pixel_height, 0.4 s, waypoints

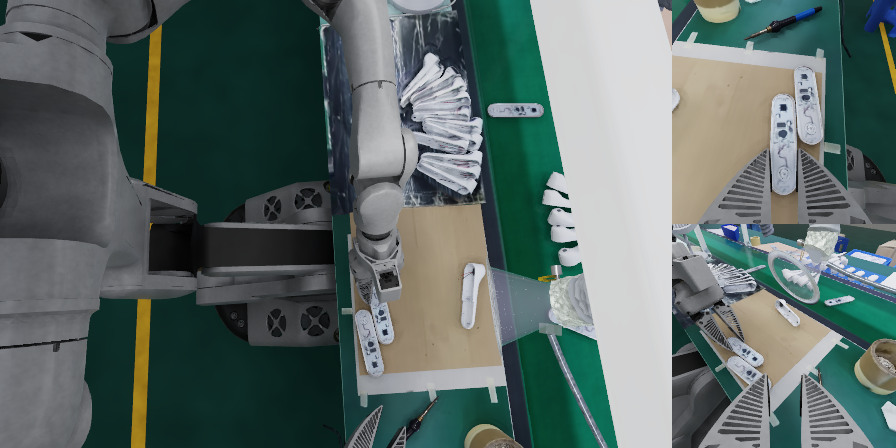R 89 696 -210, 46 71 53, 76 0 -65, 42. L 91 824 10, 9 88 -46, -98 0 -21, 33. Base. Camera 845, 0 98 20, 100 0 0

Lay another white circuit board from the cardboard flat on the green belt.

R387425149501501500501 L379296041500500499496 B500500500
